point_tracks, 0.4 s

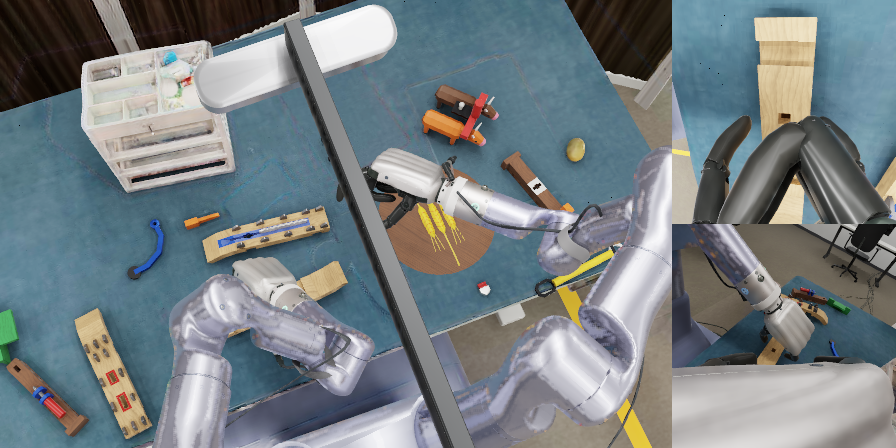R 31 -19 1105, -74 65 18, -67 -74 -8, 53, tips -16 91 122, -32 130 144, -31 74 86, -43 74 67, -58 71 57. L -128 137 1244, 7 50 86, -39 -78 49, 57, tips 24 88 128, 45 131 145, 34 77 77, 47 83 63, 62 81 51. Camera 1262, 0 -35 -94
0: (415.3, 159.4, 1.084)
1: (371.9, 229.3, 1.108)
2: (340.1, 194.4, 1.102)
3: (-0.016, 0.091, 0.122)
4: (-0.032, 0.130, 0.144)
5: (-0.031, 0.074, 0.086)
6: (-0.043, 0.074, 0.067)
7: (-0.058, 0.071, 0.057)
10: (249.5, 272.9, 1.140)
11: (254.3, 285.4, 1.263)
12: (269.6, 322.5, 1.225)
13: (0.024, 0.088, 0.128)
14: (0.045, 0.131, 0.145)
15: (0.034, 0.077, 0.077)
16: (0.047, 0.083, 0.063)
17: (0.062, 0.081, 0.051)

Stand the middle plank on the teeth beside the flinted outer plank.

0: (415.4, 159.4, 1.084)
1: (373.4, 230.8, 1.108)
2: (338.8, 192.8, 1.102)
3: (-0.016, 0.092, 0.122)
10: (247.7, 270.7, 1.137)
11: (252.0, 281.7, 1.260)
12: (268.4, 322.1, 1.220)
13: (0.024, 0.088, 0.127)
